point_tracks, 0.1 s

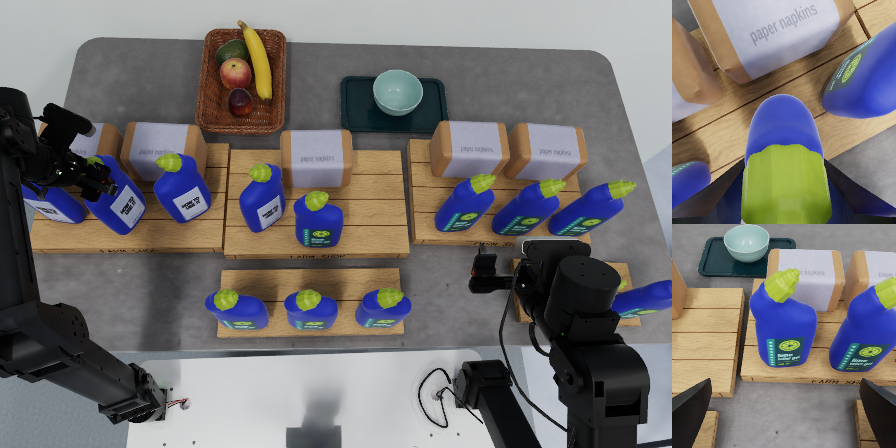R 268 40 686, -5 -51 86, 100 0 6, 87. L -410 -77 775, 13 6 99, 90 41 -14, 36. Camera 932, 6 -37 -93
0: (546.6, 301.8, 0.582)
1: (476.5, 250.5, 0.682)
2: (544.8, 250.2, 0.689)
10: (46.1, 166.7, 0.656)
11: (112.8, 185.8, 0.771)
12: (86.3, 173.1, 0.778)

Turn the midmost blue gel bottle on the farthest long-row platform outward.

0: (546.7, 301.8, 0.582)
1: (476.4, 250.6, 0.682)
2: (544.7, 250.2, 0.689)
10: (55.1, 173.4, 0.653)
11: (100.5, 181.6, 0.774)
12: (88.6, 181.7, 0.773)
